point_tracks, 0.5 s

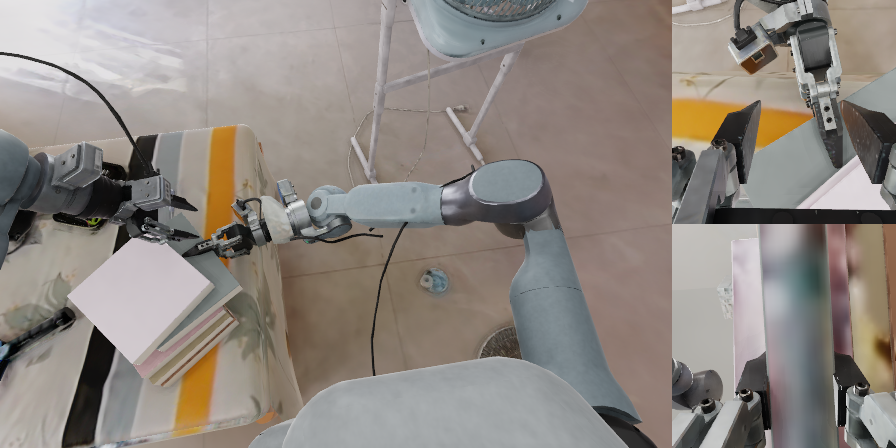R -285 65 726, -92 34 -17, 0 43 90, 29. L -258 -2 667, 50 21 84, 19 92 -34, 52. Camera 788, 0 -43 -90
0: (249.8, 235.7, 0.747)
1: (186.4, 252.3, 0.704)
2: (195.2, 261.2, 0.749)
10: (128.8, 205.8, 0.566)
11: (194.2, 241.4, 0.655)
12: (192.1, 204.7, 0.680)

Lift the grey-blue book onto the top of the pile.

0: (249.6, 235.8, 0.747)
1: (189.0, 255.1, 0.717)
2: (192.5, 258.7, 0.735)
10: (154.3, 202.5, 0.566)
11: (209.2, 255.1, 0.652)
12: (192.9, 200.0, 0.700)
